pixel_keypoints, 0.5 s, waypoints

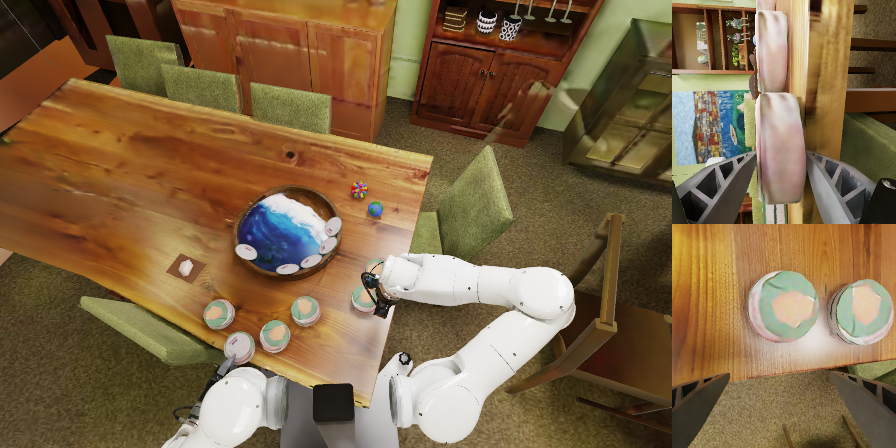R 154 244 1193, -4 39 92, 37 -85 37, 81. L -334 443 1205, 35 -69 63, -3 66 75, 37. Camera 1259, -2 -56 -83

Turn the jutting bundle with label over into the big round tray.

L380735475401683468398678492
